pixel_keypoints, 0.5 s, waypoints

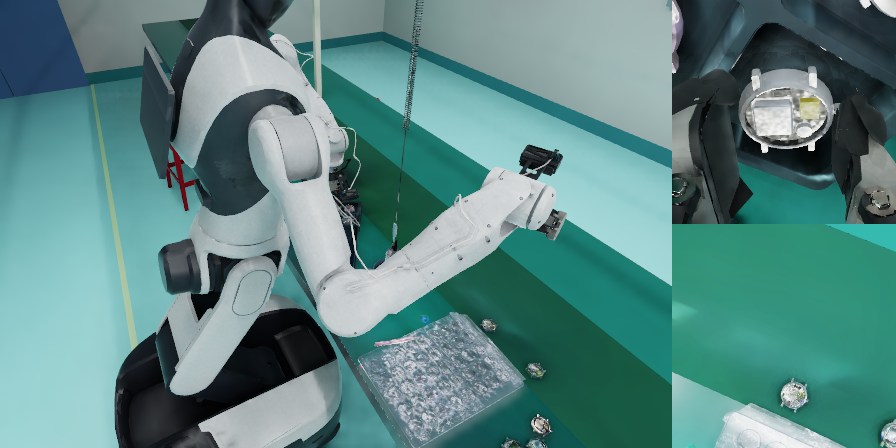R 409 -17 862, 50 8 86, 78 39 -49, 120. L -17 -75 1470, 0 78 62, -90 28 -34, 35. Camera 886, 0 -78 -62

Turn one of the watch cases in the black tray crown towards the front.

L495429503487475501503467505
